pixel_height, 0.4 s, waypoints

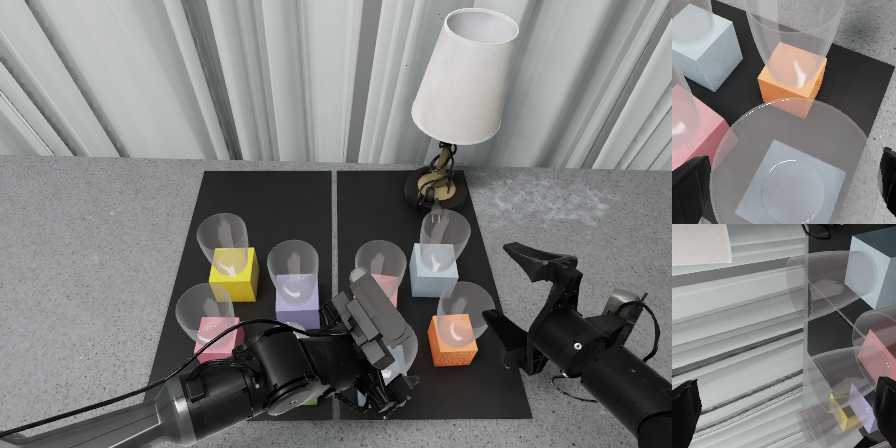R 213 464 281, -38 31 87, -6 93 -36, 99. L 69 553 236, 62 70 35, 49 0 -87, 99. Camera 699, 0 77 63, 100 0 0

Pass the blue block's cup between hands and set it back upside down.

R505285235500500500501 L386349145500499500485
